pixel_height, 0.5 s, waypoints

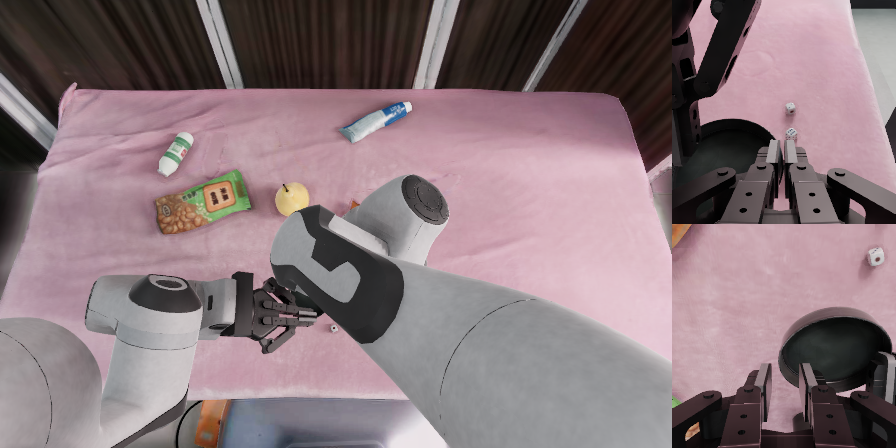R -55 727 204, -46 89 -2, 4 0 -100, 20. L -65 743 128, 83 56 3, 4 0 -100, 4. Camera 851, -1 93 38, 100 1 0

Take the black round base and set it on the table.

R312274111500500500499 L305317108500500500496
